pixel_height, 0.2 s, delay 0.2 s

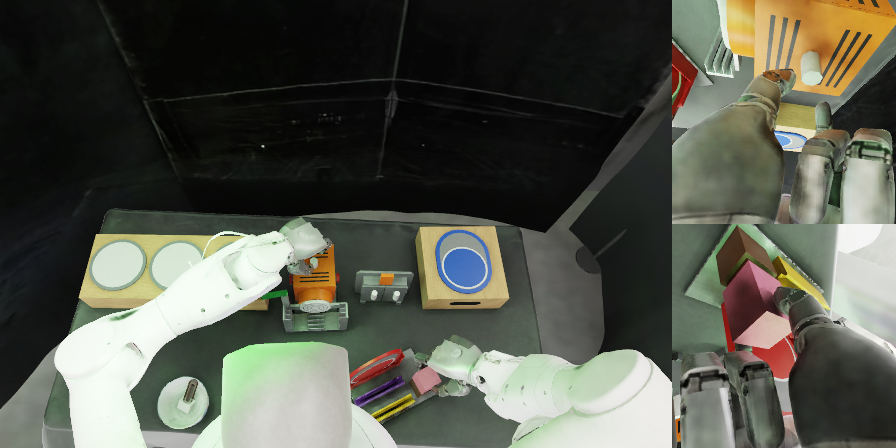R 235 1110 212, -15 99 -8, 46 0 -89, 39, tips -50 -71 199, -49 -122 200, -26 -78 97, -6 -80 91, 13 -87 80. L -29 1032 466, 9 99 15, 50 -17 85, 34, tips -47 75 196, -46 117 196, -25 78 97, -4 81 92, 15 85 82. Camera 1220, 2 88 48, 100 -2 0

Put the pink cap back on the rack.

R430378105500500500461t500500500i500501500 L315259188500500500502t500500500i500500500
